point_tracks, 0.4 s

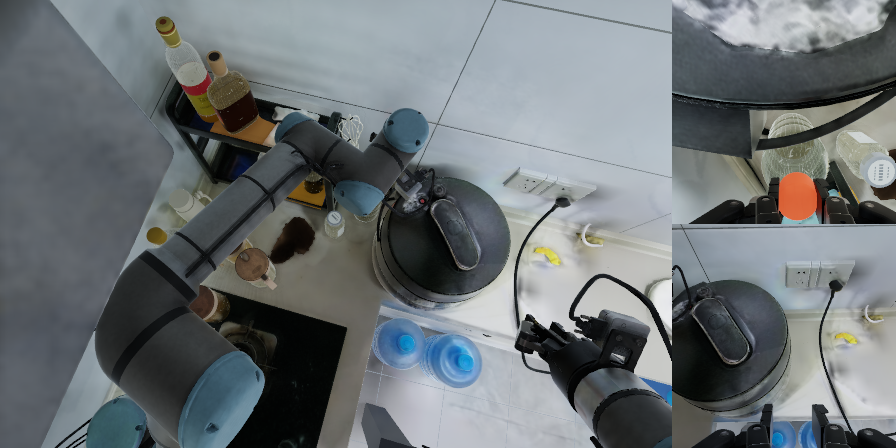R 325 163 571, 13 -17 98, 96 27 -9, 35. L 89 -97 905, -10 20 97, -74 64 -21, 31. Camera 1020, 0 -31 -95
0: (582.7, 369.8, 0.454)
1: (524.5, 322.1, 0.573)
2: (559.9, 332.3, 0.568)
10: (382.3, 168.6, 0.788)
11: (364.0, 191.7, 0.900)
12: (378.7, 179.2, 0.911)

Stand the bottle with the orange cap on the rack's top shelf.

0: (582.6, 369.7, 0.454)
1: (524.4, 322.0, 0.573)
2: (559.9, 332.3, 0.568)
10: (383.1, 164.7, 0.770)
11: (369.1, 184.6, 0.885)
12: (375.0, 179.6, 0.889)
